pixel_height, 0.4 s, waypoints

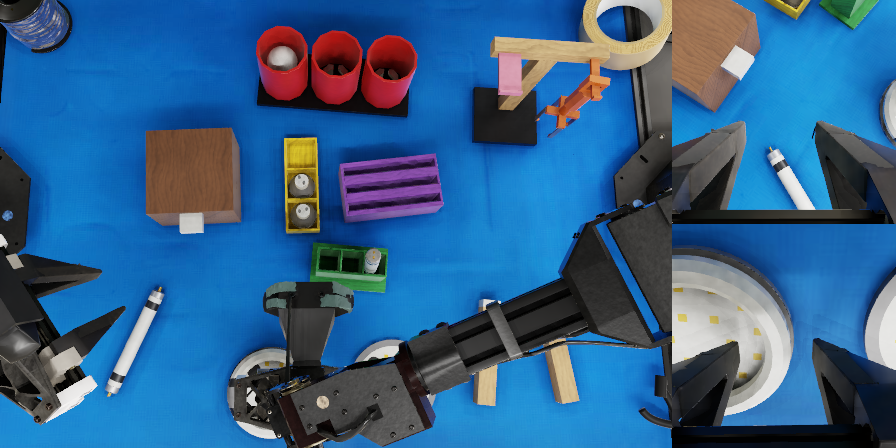R -5 734 -72, -1 100 0, 100 1 1, 39. L -193 560 32, 57 71 41, 58 0 -82, 36. Camera 757, 4 98 17, 100 -4 0

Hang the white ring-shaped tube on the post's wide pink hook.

R310389019500500499491 L102294197500500500501
